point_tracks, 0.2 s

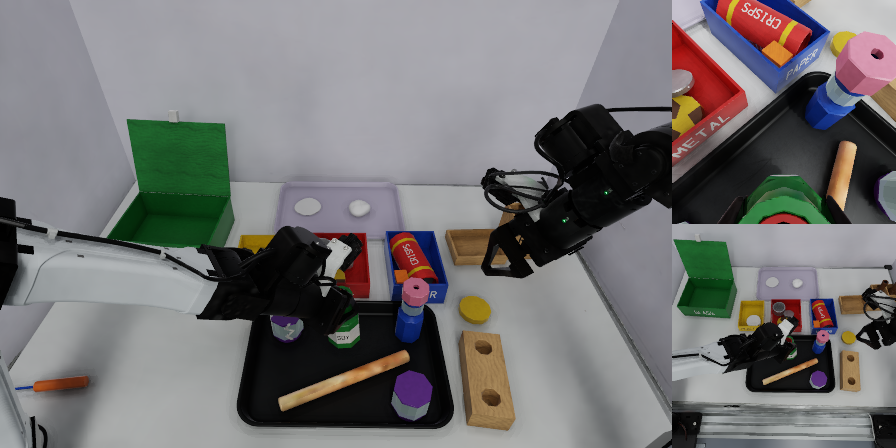R 247 46 599, -30 46 83, -84 29 -46, 83. L 11 130 692, 57 22 79, 69 39 -61, 43. Camera 677, 1 -75 -66
0: (575.2, 215.8, 0.499)
1: (532.5, 245.0, 0.623)
2: (485.5, 268.9, 0.575)
10: (295.2, 296.8, 0.597)
11: (356.4, 313.1, 0.672)
12: (329.3, 293.7, 0.711)

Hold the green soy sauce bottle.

0: (564.7, 210.7, 0.487)
1: (491.5, 218.2, 0.612)
2: (457.9, 249.7, 0.545)
10: (281.2, 277.2, 0.579)
11: (348.1, 286.1, 0.651)
12: (339.3, 284.8, 0.665)
